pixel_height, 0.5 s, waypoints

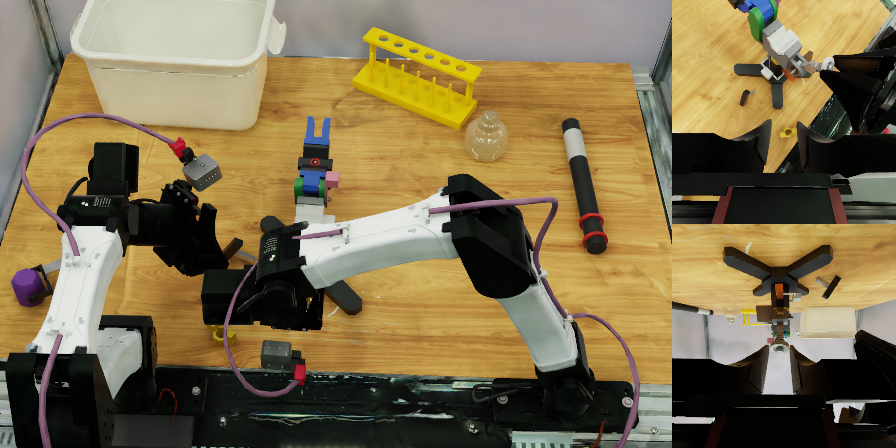R -52 1040 811, 5 72 69, -100 -2 8, 29. L -174 1041 826, 72 56 40, 60 -21 -77, 39. Camera 1199, 0 77 64, 100 0 0

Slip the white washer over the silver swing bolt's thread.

R299265151502501499471 L214251158500500500501
